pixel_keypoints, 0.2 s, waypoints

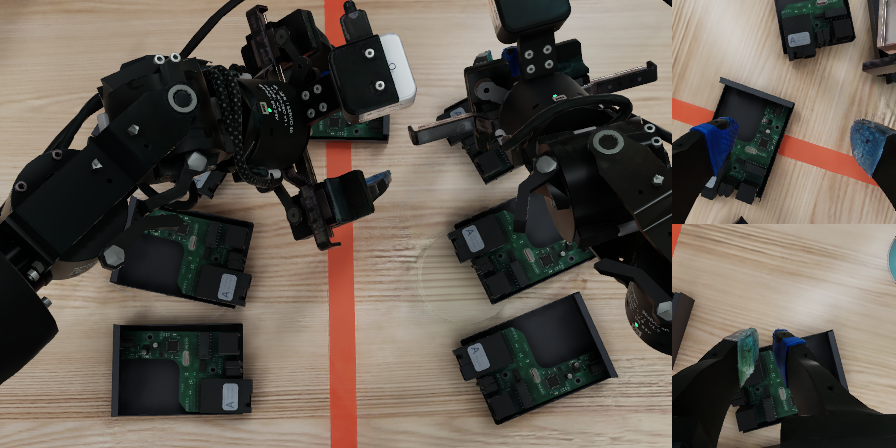R 119 -120 672, -13 -49 86, 96 -26 0, 9. L 20 -70 659, 58 -7 81, 30 95 -13, 72. Camera 705, -1 -17 -99

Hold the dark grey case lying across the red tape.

R641357487584247483635238483 L369345495497455500466267499
